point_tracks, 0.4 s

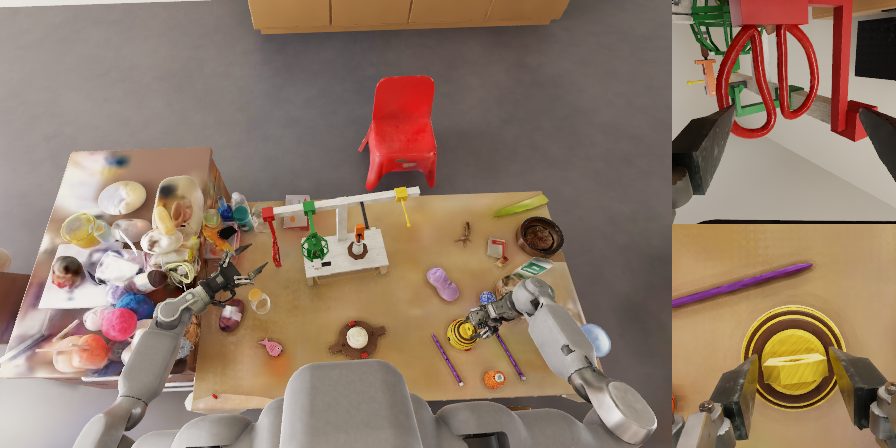R 444 352 1332, -32 52 79, -27 -85 45, 50. L -241 93 1234, 74 -55 38, -66 -69 28, 79. Camera 1451, -1 -46 -89
0: (491.5, 317.3, 1.237)
1: (473.4, 339.6, 1.317)
2: (464.5, 319.2, 1.348)
10: (225.4, 277.4, 1.188)
11: (248.6, 242.7, 1.249)
12: (268.1, 265.6, 1.220)

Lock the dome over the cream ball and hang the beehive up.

0: (491.4, 317.3, 1.237)
1: (470.2, 332.2, 1.328)
2: (467.6, 326.4, 1.337)
10: (225.4, 277.5, 1.188)
11: (248.5, 242.7, 1.249)
12: (268.2, 265.9, 1.220)
